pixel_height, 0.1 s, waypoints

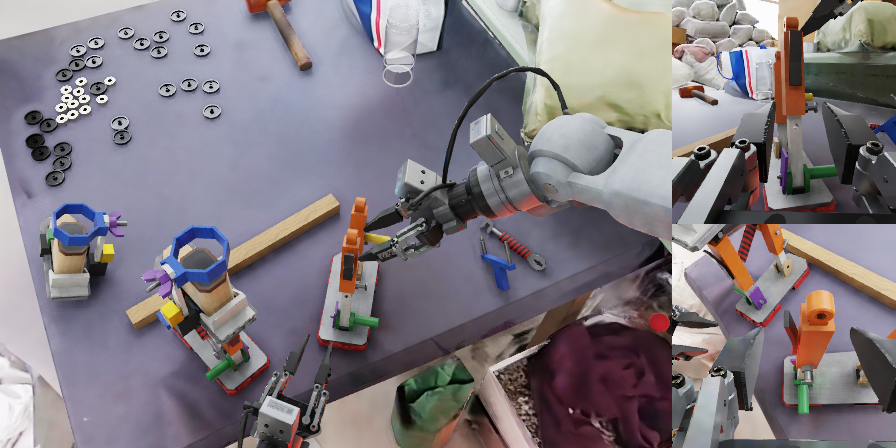R 43 817 503, -79 62 -2, 16 23 96, 58. L -26 890 382, 37 -16 92, 93 1 -37, 33. Camera 1030, 0 84 55, 100 0 0

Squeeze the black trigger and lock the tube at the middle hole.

R364243207500500500501 L317346140500500499500
